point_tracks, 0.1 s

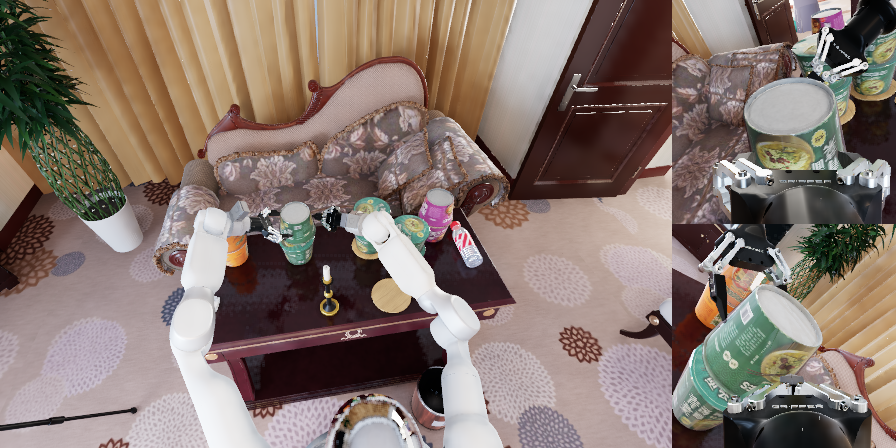R -86 -30 1276, -75 -12 65, 15 -99 0, 0. L -174 4 1257, 70 2 72, 42 79 -43, 96. Camera 1111, -3 -69 -72
0: (337.3, 219.5, 1.198)
1: (312.3, 218.6, 1.276)
2: (313.1, 213.2, 1.276)
10: (259.7, 224.5, 1.171)
11: (294.0, 238.0, 1.232)
12: (282.3, 212.6, 1.282)

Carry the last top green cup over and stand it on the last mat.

0: (342.3, 223.9, 1.173)
1: (315.3, 223.1, 1.246)
2: (316.0, 217.6, 1.246)
10: (268.5, 222.8, 1.149)
11: (301.1, 239.0, 1.213)
12: (293.4, 210.3, 1.252)
